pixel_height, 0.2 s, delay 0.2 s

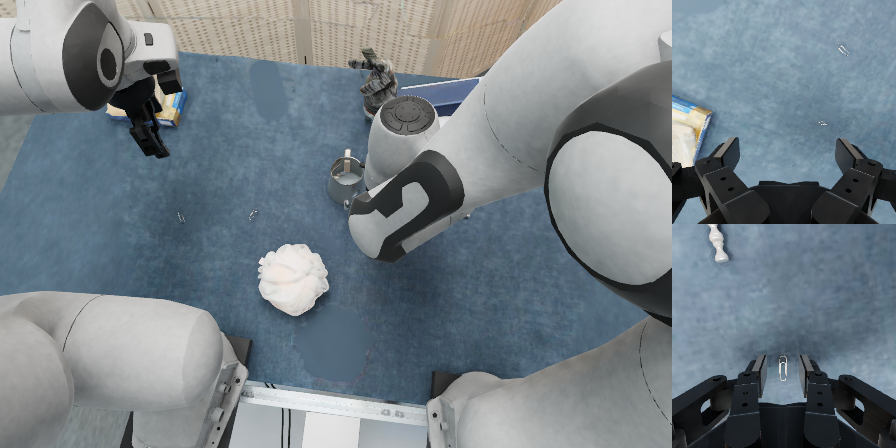R 88 784 326, 0 100 0, -33 0 -95, 30. L -299 617 409, 0 100 0, 27 0 -96, 85. Camera 815, 0 93 36, 100 0 0

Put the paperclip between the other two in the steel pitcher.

R381214031500500500501 L125128206500500500501
